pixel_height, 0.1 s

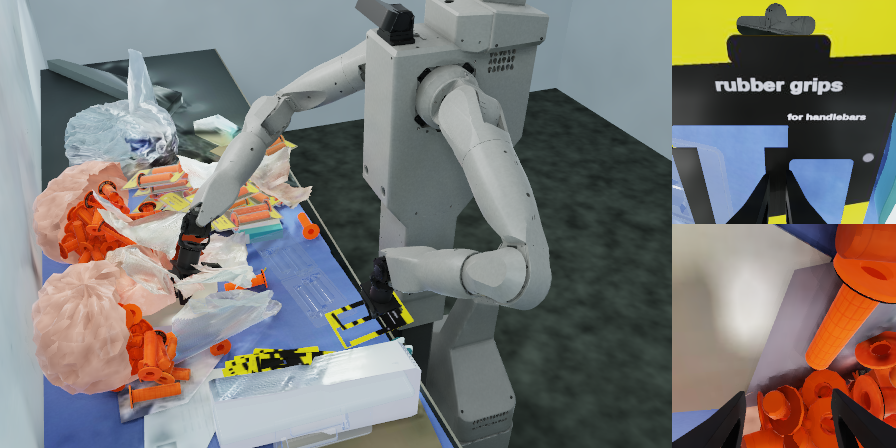R -430 1223 1431, -25 89 -39, 49 -24 -84, 52. L 103 1242 1382, -15 96 24, 47 28 -84, 10. Base. Head 0 66. Camera 1316, 0 56 83, 100 0 0

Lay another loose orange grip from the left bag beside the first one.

R180297092501500500501 L371321052499499502495 B500500500
